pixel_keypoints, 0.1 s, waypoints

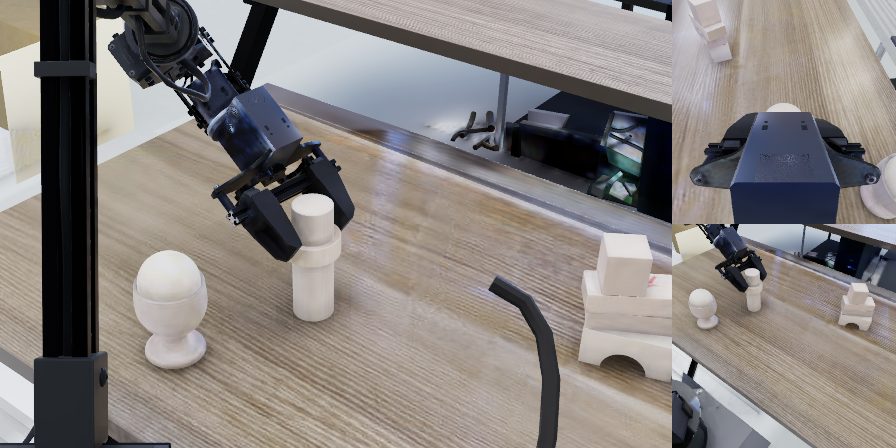R -17 2 745, 59 78 -18, -69 38 -61, 41. Camera 474, 0 -84 -54

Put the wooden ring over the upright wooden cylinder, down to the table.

R380340506484530495464546528
